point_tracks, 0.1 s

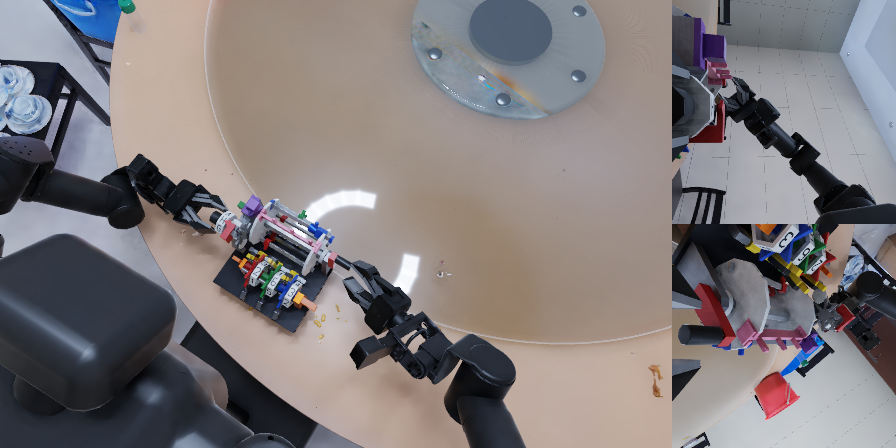R 38 102 824, -61 -63 49, 33 -75 -57, 39. L -255 -11 879, 83 40 -40, -52 81 -27, 42. Camera 1010, 0 -30 -95
0: (395.6, 319.6, 0.766)
1: (349.9, 284.9, 0.841)
2: (360.5, 264.7, 0.807)
10: (178.8, 197.8, 0.927)
11: (208.0, 230.6, 0.871)
12: (225.3, 207.1, 0.888)

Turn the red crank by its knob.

0: (391.2, 314.1, 0.771)
1: (345.9, 280.4, 0.846)
2: (356.4, 259.7, 0.812)
10: (178.8, 197.9, 0.927)
11: (207.9, 230.6, 0.871)
12: (225.2, 207.1, 0.887)
